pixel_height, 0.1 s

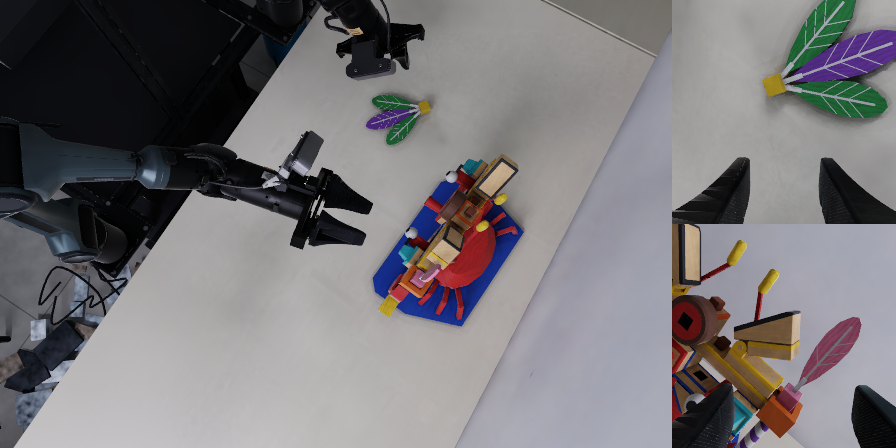R 33 679 152, 94 8 -32, -21 -60 -77, 62. L 110 828 489, 49 87 -9, -86 50 9, 40. Camera 964, 0 98 21, 100 0 0

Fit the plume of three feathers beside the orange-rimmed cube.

R335226293515493500501 L395067127516511497499
